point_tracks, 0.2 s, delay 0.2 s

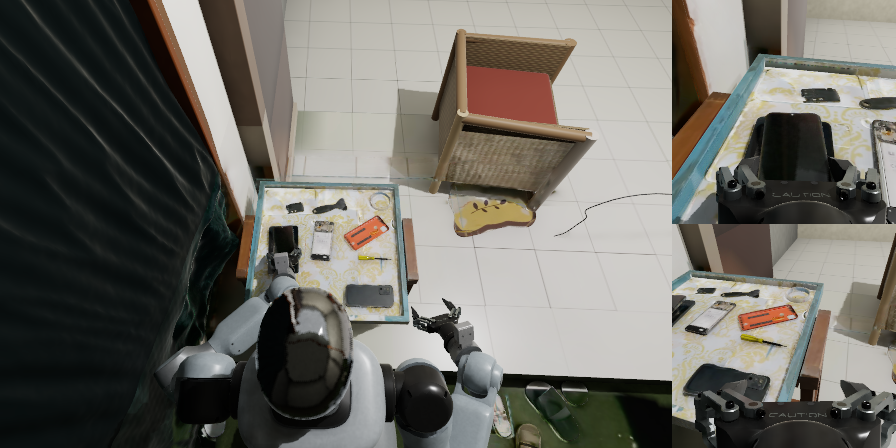R 277 240 1200, -22 -40 89, 97 -21 15, 101. L -190 80 1442, -12 -43 89, 99 -13 7, 76. Camera 1332, 0 -49 -87
0: (445.3, 327.6, 1.093)
1: (408.2, 307.5, 1.192)
2: (445.2, 298.2, 1.209)
10: (284.3, 262.8, 1.335)
11: (297.2, 244.1, 1.445)
12: (271.2, 247.6, 1.439)

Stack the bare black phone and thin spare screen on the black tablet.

10: (283.7, 265.2, 1.346)
11: (291.8, 247.1, 1.456)
12: (275.2, 249.4, 1.452)
